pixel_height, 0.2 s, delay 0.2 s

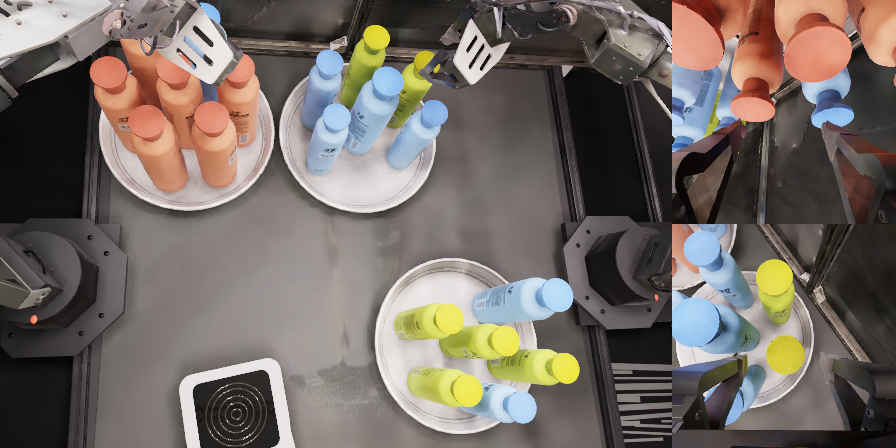R 258 630 415, -40 88 25, 54 0 84, 65. L -57 593 377, 37 84 40, -73 0 68, 64. Camera 846, 17 96 24, 99 -17 0

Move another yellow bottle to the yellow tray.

R436057214500500500501 L212038259502500499501
